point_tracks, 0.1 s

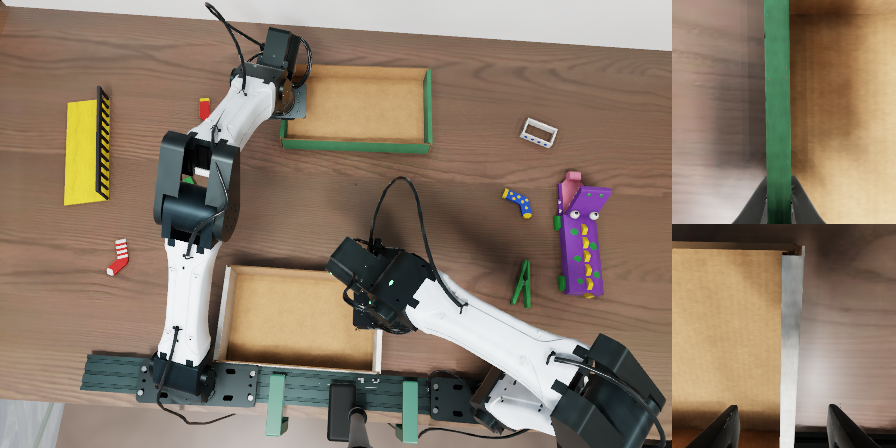R 75 151 836, -3 31 95, 100 5 1, 41. L -105 -242 1020, 3 -10 99, 100 3 -3, 8. Camera 925, 1 -31 -95
0: (389.8, 302.2, 0.722)
1: (362.6, 312.7, 0.835)
2: (398.6, 314.2, 0.836)
10: (276.3, 97.3, 0.901)
11: (292.0, 106.6, 1.020)
12: (278.2, 106.2, 1.021)

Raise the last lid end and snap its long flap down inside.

0: (387.5, 304.5, 0.738)
1: (362.6, 315.6, 0.852)
2: (398.6, 317.7, 0.851)
10: (274.9, 97.4, 0.904)
11: (288.2, 106.7, 1.023)
12: (278.6, 106.3, 1.024)
